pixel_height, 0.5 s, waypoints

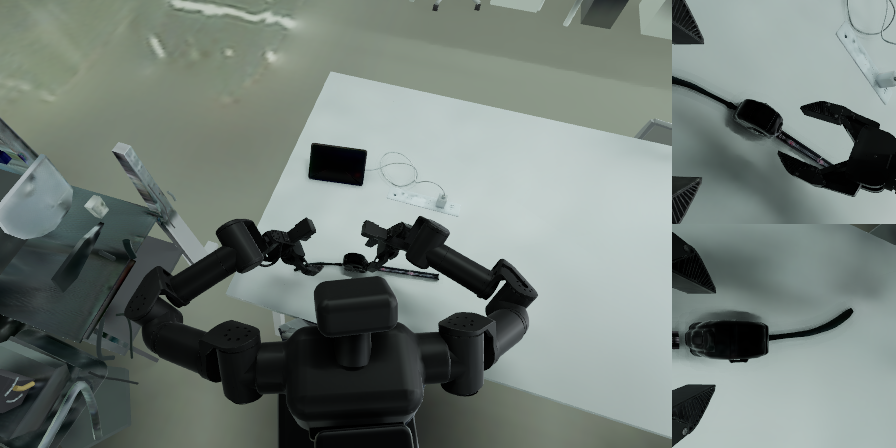R 100 1279 588, -48 87 8, 16 -1 99, 81. L -63 1184 550, 57 78 25, 38 2 -93, 108. Camera 1383, 0 87 49, 100 0 0

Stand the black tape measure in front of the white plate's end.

R359259062500500500495 L318254198500500500500
